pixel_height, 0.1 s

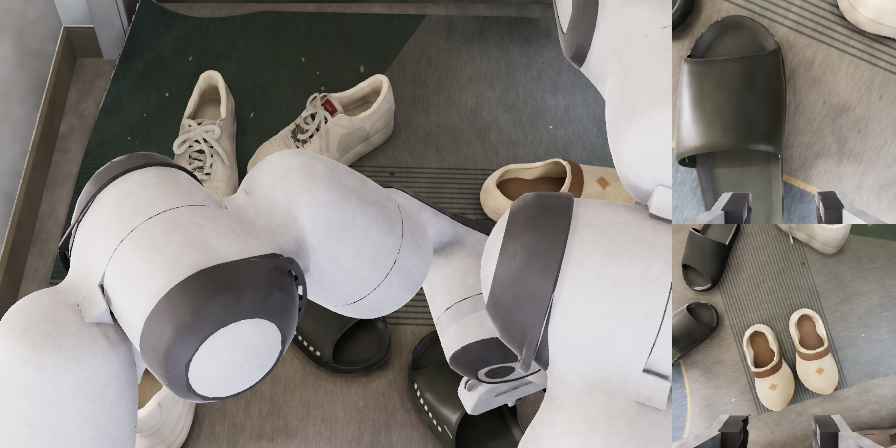R 351 723 725, -1 100 -1, 34 1 94, 36. L 248 999 430, 3 100 0, 93 -2 36, 36. Camera 1133, 0 82 57, 100 0 0

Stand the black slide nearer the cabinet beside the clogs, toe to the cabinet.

R627068410500500500502 L527394118501500501502
